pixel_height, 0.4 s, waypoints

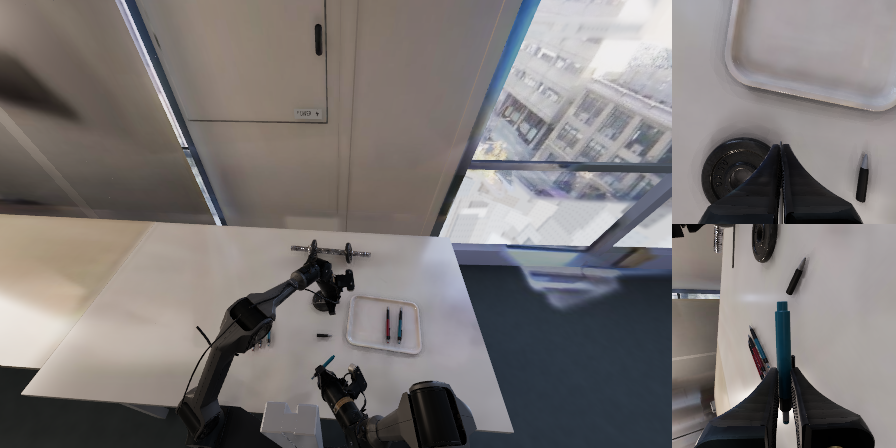R -36 870 239, -47 48 74, 35 87 -35, 9. L 9 874 474, 25 97 2, 6 0 -100, 1. Camera 952, 1 71 71, 100 -1 0

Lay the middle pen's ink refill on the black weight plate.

R321372082499500501491 L332294074512523505499
